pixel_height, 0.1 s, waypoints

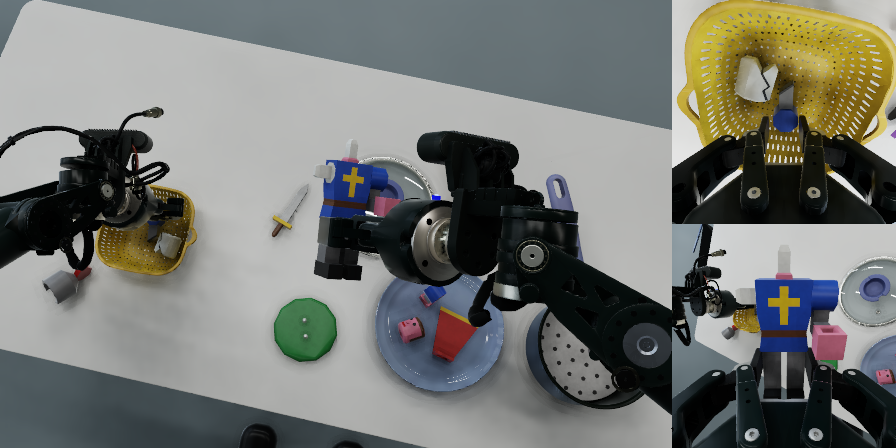R 12 664 185, -49 82 30, 86 50 6, 45. L -287 959 295, 1 98 18, -100 1 4, 35. Camera 992, 0 96 28, 100 0 0

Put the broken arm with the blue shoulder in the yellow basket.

R347230328501499499455 L153214033500501500501
